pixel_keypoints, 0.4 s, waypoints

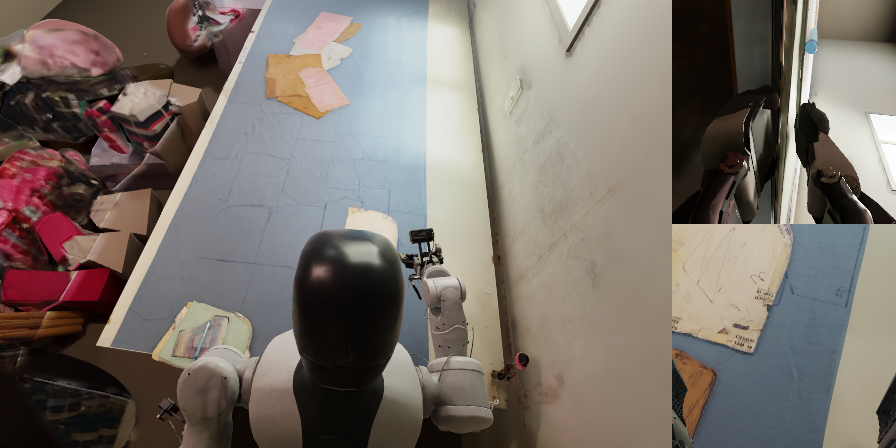R 270 89 1182, -9 -39 91, 99 -12 4, 120. L -428 476 1155, -13 -75 65, -2 -66 -75, 10. Camera 1241, 0 -54 -84

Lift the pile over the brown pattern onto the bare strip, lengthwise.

R599555467566532470608524470 L361767491365704484367707479
